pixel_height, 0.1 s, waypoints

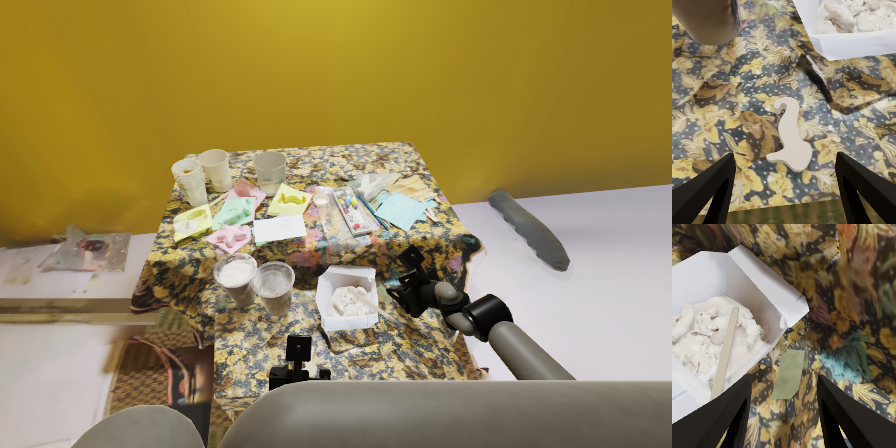R 145 660 441, -54 61 58, 73 0 68, 42. L -62 680 256, 2 66 75, 100 1 -3, 63. Base. Camera 744, 0 71 70, 100 0 0

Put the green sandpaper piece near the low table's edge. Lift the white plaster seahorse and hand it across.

R396286082500501501501 L304370062501500499501 B499500500
